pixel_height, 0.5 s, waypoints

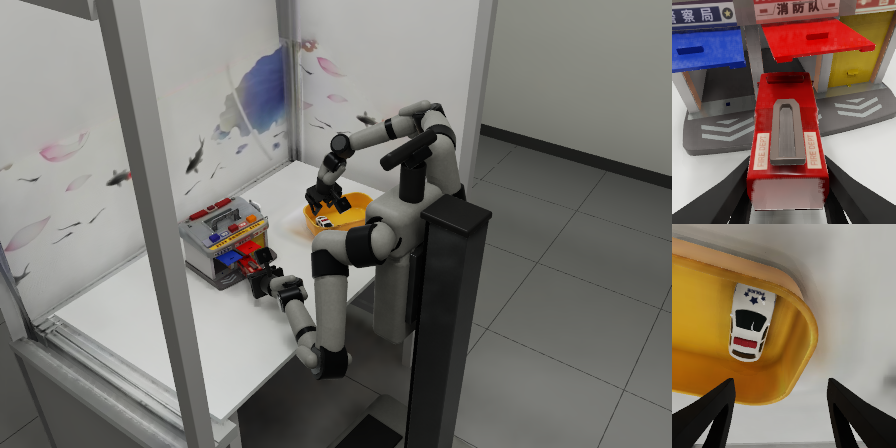R -47 1142 1759, -12 97 22, -75 6 -66, 58. L -242 1212 1500, -54 29 79, 83 1 56, 41. Base. Camera 1264, 0 56 83, 100 0 0

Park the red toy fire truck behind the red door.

R326206105493528503502 L258277046499500499484 B500500500
